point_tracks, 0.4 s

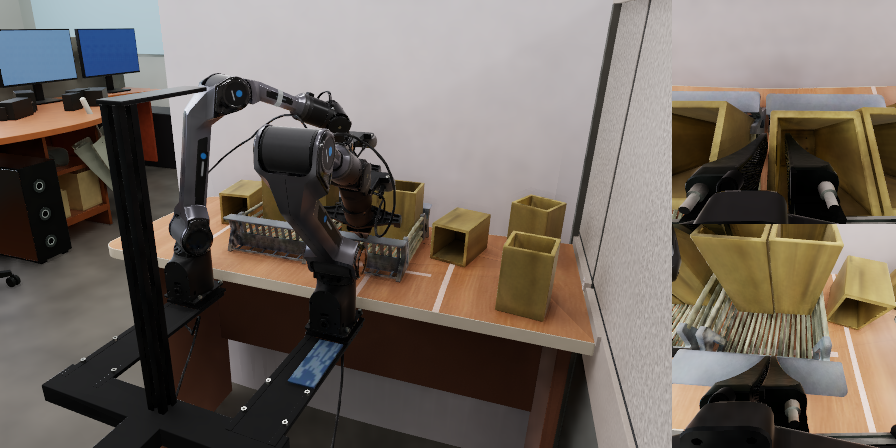R 62 19 1104, 19 50 85, 95 12 -28, 0. L 38 -91 1287, 18 62 76, 94 12 -33, 21. Camera 515, 0 -93 -36
0: (356.4, 203.1, 1.002)
1: (360.5, 232.4, 1.106)
2: (369.5, 233.5, 1.101)
10: (342.8, 152.5, 1.196)
11: (359.0, 188.4, 1.280)
12: (343.4, 186.7, 1.294)

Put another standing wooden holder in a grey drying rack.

0: (360.9, 177.7, 0.986)
1: (365.0, 212.4, 1.087)
2: (374.1, 213.5, 1.080)
10: (332.5, 121.0, 1.171)
11: (349.7, 158.5, 1.258)
12: (333.9, 156.8, 1.272)
